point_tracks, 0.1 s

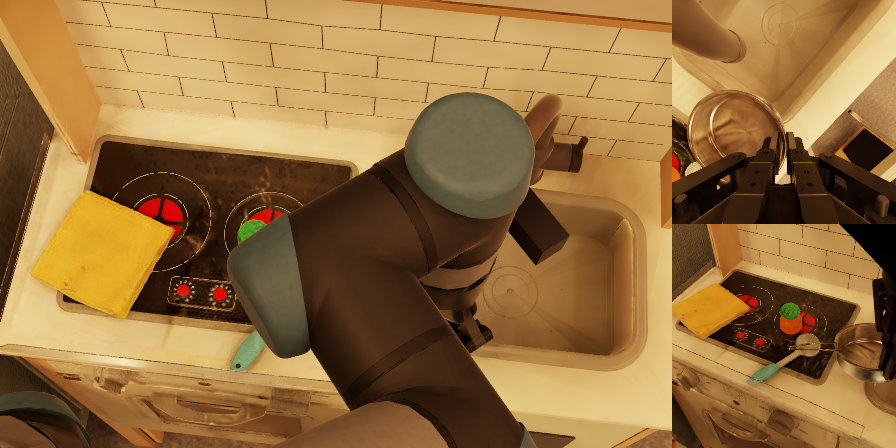R 79 78 794, 0 42 91, 55 76 -35, 6. Camera 909, 0 -38 -92
0: (441.3, 260.0, 0.685)
1: (417.6, 300.7, 0.799)
2: (435.1, 324.6, 0.789)

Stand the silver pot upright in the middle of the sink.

0: (571.1, 285.3, 0.702)
1: (529.6, 322.1, 0.815)
2: (545.3, 338.7, 0.809)
